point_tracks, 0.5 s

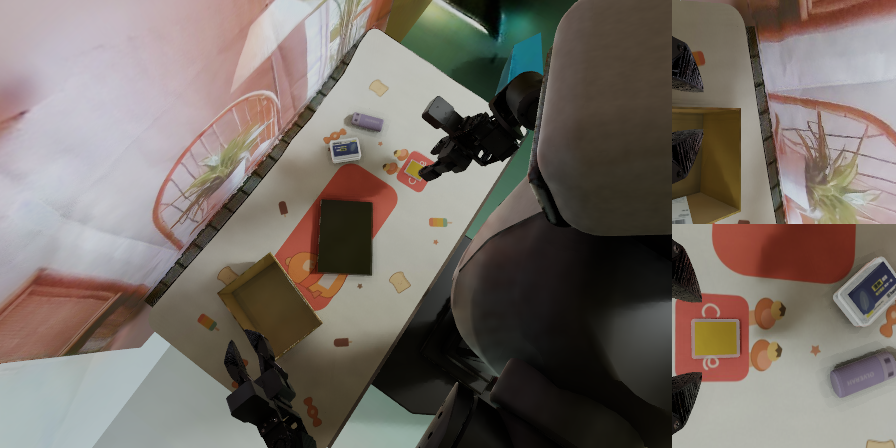R 228 -154 1017, -29 4 96, 54 -82 20, 56. L -191 231 814, -51 -53 68, 79 -60 12, 29. Camera 1031, 0 -24 -97
0: (454.6, 152.5, 0.902)
1: (419.7, 174.6, 1.009)
2: (434.7, 150.5, 1.024)
10: (263.7, 387.5, 0.732)
11: (250.7, 331.7, 0.817)
12: (230.6, 347.5, 0.811)

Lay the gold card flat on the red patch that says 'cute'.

0: (465.2, 146.4, 0.858)
1: (427.4, 170.5, 0.965)
2: (443.0, 144.9, 0.980)
10: (263.5, 387.6, 0.731)
11: (250.8, 331.6, 0.817)
12: (230.2, 347.6, 0.811)
